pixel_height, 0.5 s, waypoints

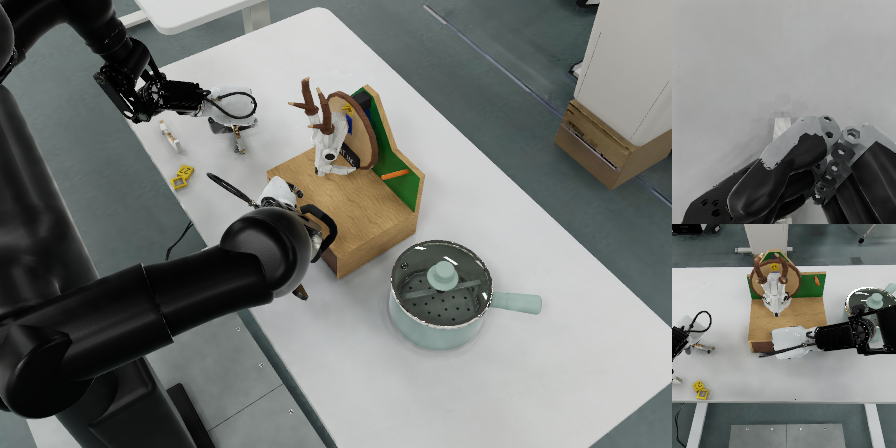R -90 950 686, 1 100 0, -58 0 81, 17, tips -66 136 178, -68 170 195, -65 125 143, -84 131 130, -103 137 119. L -220 988 978, -5 99 16, 95 0 30, 9, tips 38 119 194, 42 163 208, 45 124 154, 66 127 145, 87 134 139. Camera 998, 0 81 59, 100 0 0

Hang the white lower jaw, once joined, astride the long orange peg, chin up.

R288229045500500501516t500498501i501504500 L236131009501501500491
